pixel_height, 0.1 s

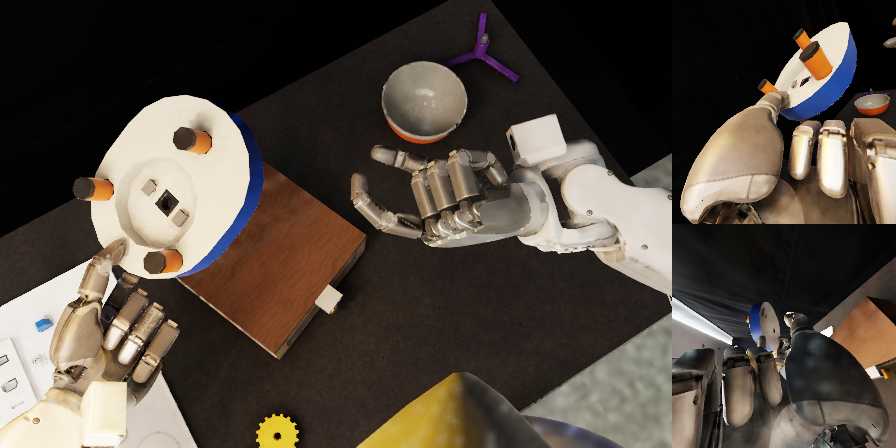R 38 616 255, -83 -14 55, 36 60 71, 48, tips -48 -65 197, -45 -123 201, -22 -78 99, -2 -81 93, 16 -87 81. L -196 627 171, 35 -37 86, 32 91 26, 29, tips -44 77 190, -43 120 197, -20 79 100, 0 81 94, 18 85 83. Camera 955, 0 95 30, 100 0 0

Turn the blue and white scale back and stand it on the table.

R374163339500500500502t500500500i500500500m500500500l500500500 L162226315506501495471t500499500i500499500
